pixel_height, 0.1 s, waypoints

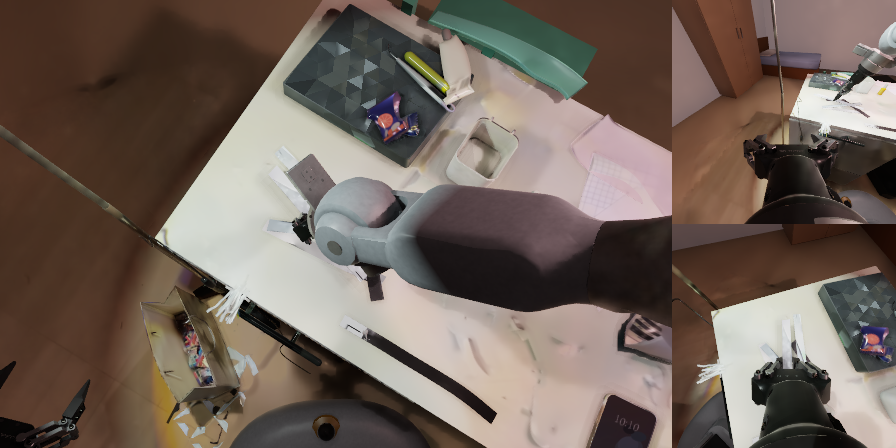R -40 850 221, -21 93 29, 78 -1 63, 21. L -372 734 -23, 17 60 78, 97 1 -22, 102. Camera 890, 0 97 23, 100 0 0

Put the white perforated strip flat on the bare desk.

R342229042499492500497
